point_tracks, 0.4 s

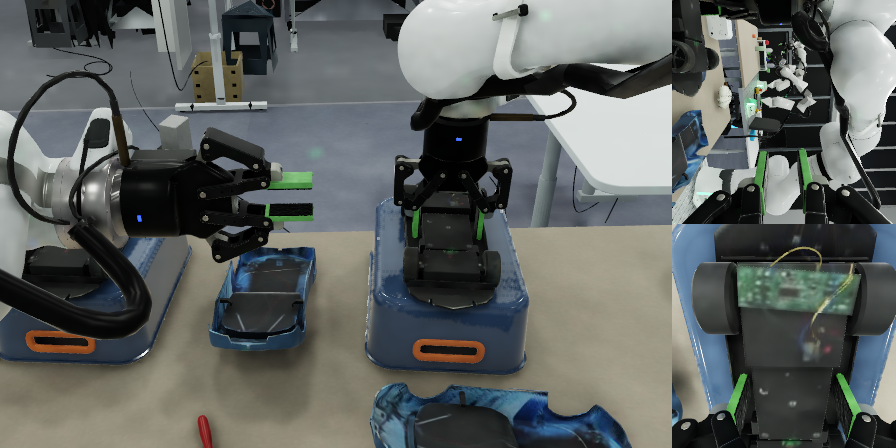R 143 10 863, 0 86 51, 100 4 -7, 76. L -35 -26 642, 100 -1 3, 0 -86 -52, 30. Camera 571, 0 -86 -52
0: (454.5, 146.4, 0.802)
1: (409.4, 230.2, 0.866)
2: (483.9, 233.0, 0.860)
10: (174.6, 198.4, 0.638)
11: (299.3, 173.5, 0.629)
12: (300.5, 219.3, 0.654)

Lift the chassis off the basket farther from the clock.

0: (457.5, 114.3, 0.781)
1: (411.1, 202.7, 0.845)
2: (487.3, 205.4, 0.838)
10: (174.6, 198.2, 0.638)
11: (299.2, 173.7, 0.629)
12: (300.5, 219.0, 0.654)
